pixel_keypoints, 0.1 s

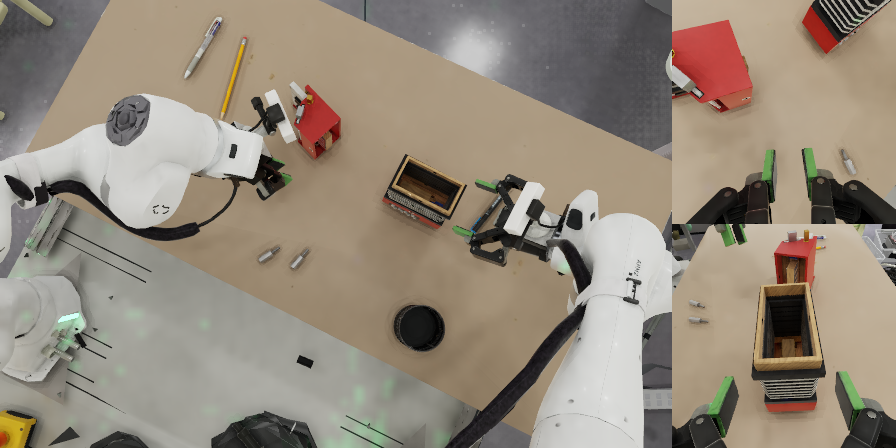R 221 -31 1036, -78 -35 52, 47 -87 12, 80. L -97 -89 1059, 48 12 87, 44 82 -36, 23. Camera 1181, 0 -13 -99

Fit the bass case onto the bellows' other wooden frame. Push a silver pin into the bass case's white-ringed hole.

R689519563613519549638442549 L404424503447456508443427501
